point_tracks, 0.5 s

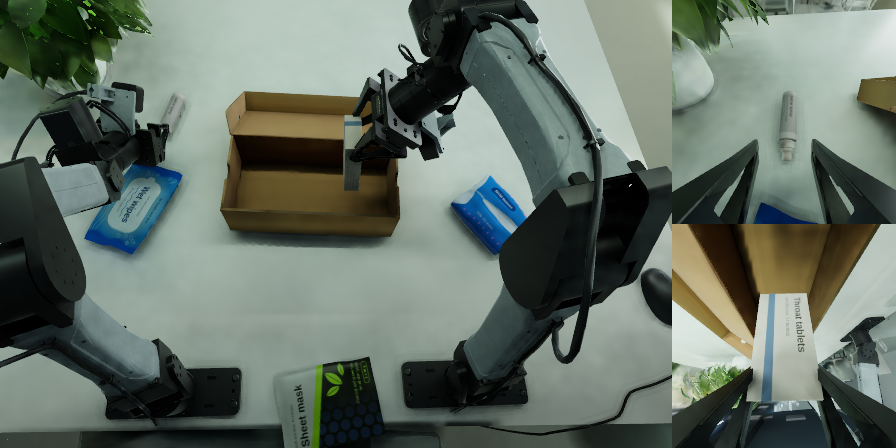R 33 -128 599, -64 34 69, 1 90 -43, 60. L -346 -179 743, 8 -56 82, 99 13 -1, 56. Camera 699, 5 -38 -92
0: (421.8, 92.5, 0.516)
1: (357.6, 116.9, 0.616)
2: (359.4, 160.3, 0.582)
10: (113.4, 154.3, 0.644)
11: (168.9, 129.8, 0.743)
12: (128.2, 124.5, 0.744)

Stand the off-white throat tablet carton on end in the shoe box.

0: (409.8, 122.0, 0.576)
1: (352.7, 137.9, 0.675)
2: (353.7, 177.3, 0.645)
10: (129.0, 154.9, 0.697)
11: (180.8, 133.5, 0.795)
12: (143.9, 126.8, 0.797)
